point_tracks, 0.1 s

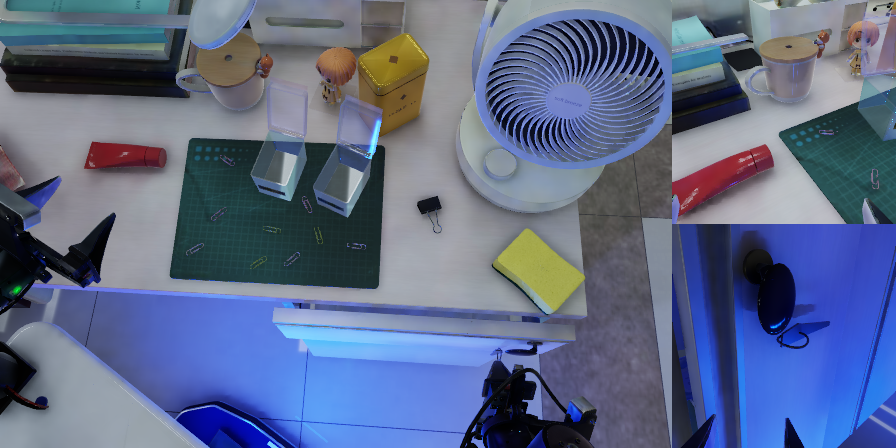R 208 201 727, 8 -48 87, -2 87 48, 31. L -315 -23 685, 52 -70 49, 85 49 -20, 88. Camera 735, -5 -34 -94
0: (513.2, 454.4, 0.622)
1: (497.8, 362.6, 0.715)
2: (491.6, 391.3, 0.740)
10: (2.8, 277.8, 0.627)
11: (115.0, 226.4, 0.674)
12: (48.9, 184.3, 0.696)

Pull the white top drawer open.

0: (513.5, 452.8, 0.622)
1: (497.8, 360.8, 0.714)
2: (491.5, 389.1, 0.739)
